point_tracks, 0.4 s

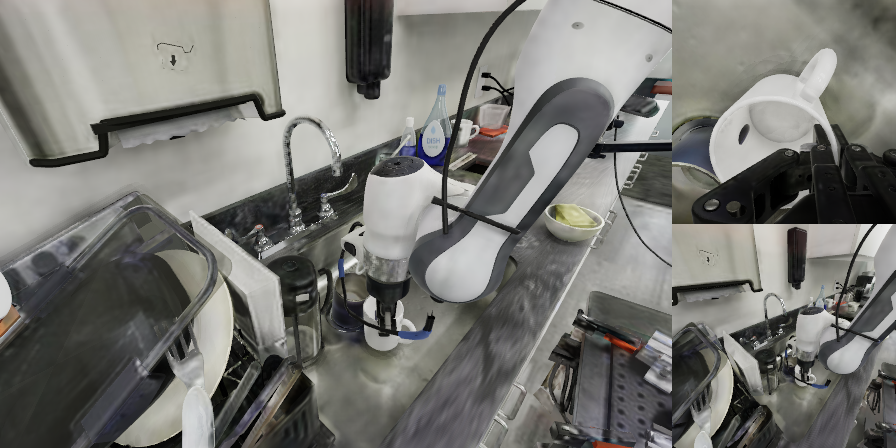R 94 204 629, 4 83 56, -8 56 -82, 7. Camera 453, -4 -85 -53
0: (387.3, 284.6, 0.561)
1: (383.9, 323.5, 0.640)
2: (384.5, 335.2, 0.617)

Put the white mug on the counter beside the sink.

0: (393.9, 277.7, 0.546)
1: (389.9, 319.8, 0.622)
2: (390.5, 328.5, 0.606)
